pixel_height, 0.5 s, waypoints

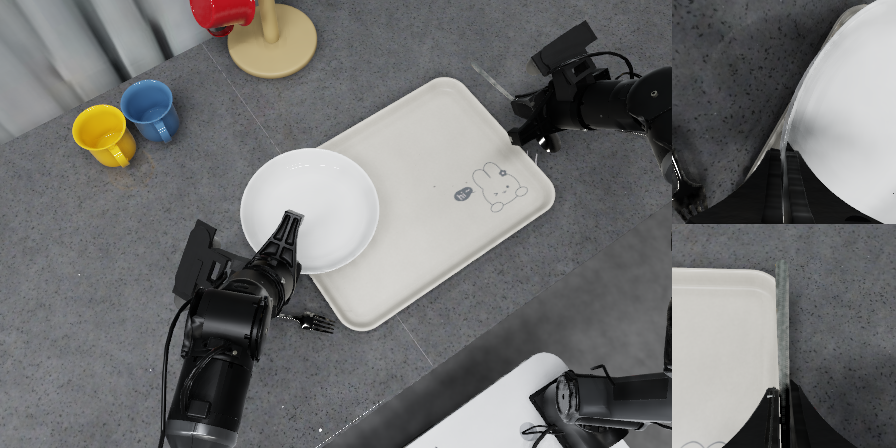R 264 655 440, -39 76 52, 80 0 60, 5. L -68 658 200, 12 87 47, 36 -48 80, 4. Camera 746, 0 93 37, 100 0 0

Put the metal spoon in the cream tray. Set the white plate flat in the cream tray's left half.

R490137046494505499495 L332259059502501503496
